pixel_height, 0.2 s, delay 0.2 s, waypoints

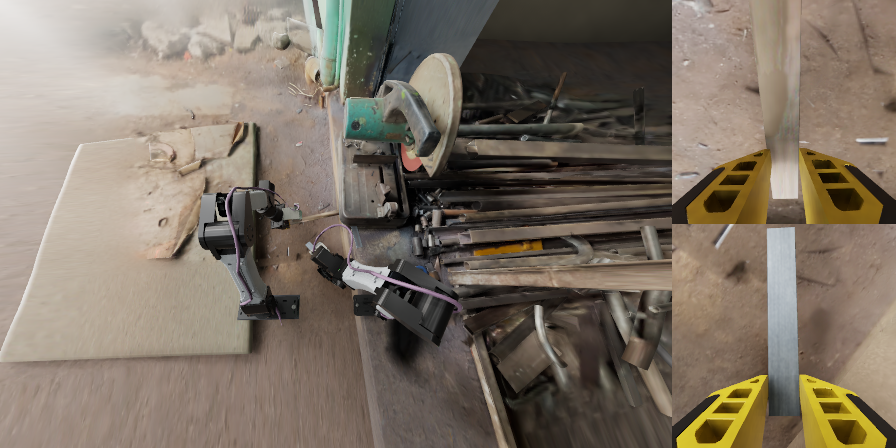R -1 785 120, -24 93 28, 72 -3 70, 23. L -185 812 309, 30 95 3, 12 -1 -99, 21. Camera 886, 4 94 35, 100 -4 0

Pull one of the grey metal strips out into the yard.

R319259063509501513477 L289224059500500503479
